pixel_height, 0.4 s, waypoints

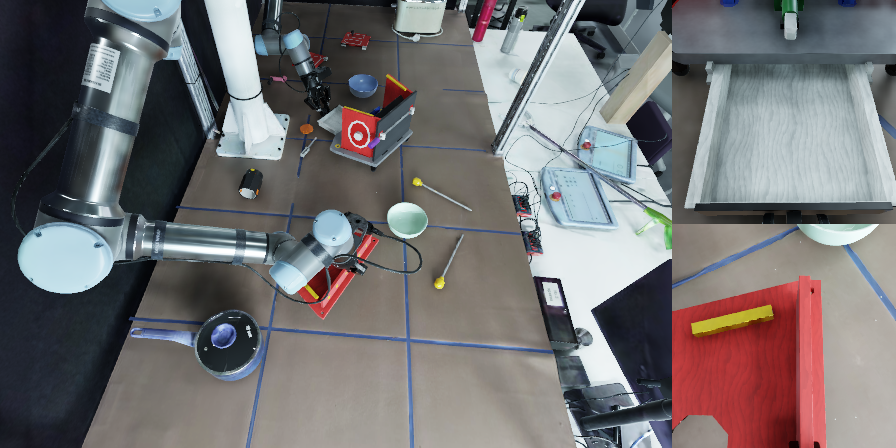R 42 908 480, 15 97 21, 83 0 -55, 9. L -36 987 1266, 40 84 -36, -66 0 -75, 31. Camera 1024, 1 82 57, 100 -1 0

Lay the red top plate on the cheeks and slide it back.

R347267116500500500491 L329114036500500500499
